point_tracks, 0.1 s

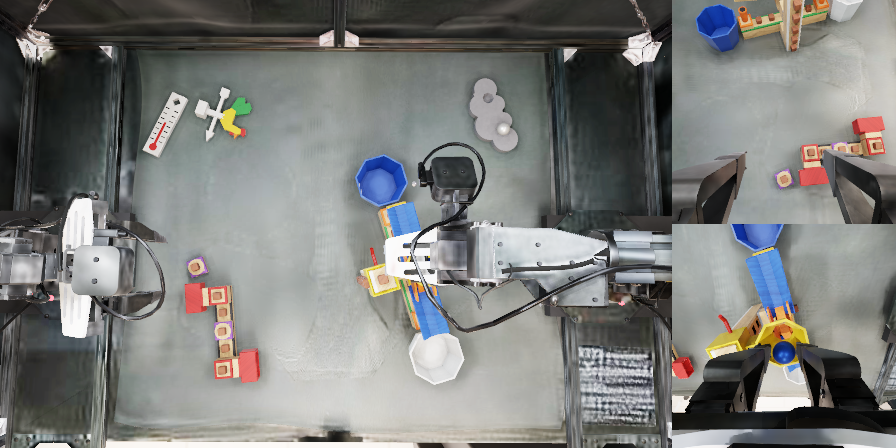R 131 54 620, -1 10 99, 100 0 1, 23. L -231 54 589, 57 8 82, 0 100 -10, 58. Camera 864, 1 -10 -100
0: (456.4, 262.0, 0.500)
1: (416.0, 263.6, 0.619)
2: (447.8, 263.5, 0.620)
10: (58.9, 265.4, 0.490)
11: (156.7, 296.6, 0.585)
12: (159.0, 235.7, 0.593)

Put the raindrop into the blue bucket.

0: (453.8, 263.5, 0.502)
1: (418.3, 265.1, 0.621)
2: (442.2, 264.9, 0.621)
10: (58.8, 265.4, 0.490)
11: (156.5, 296.7, 0.585)
12: (158.8, 235.6, 0.592)
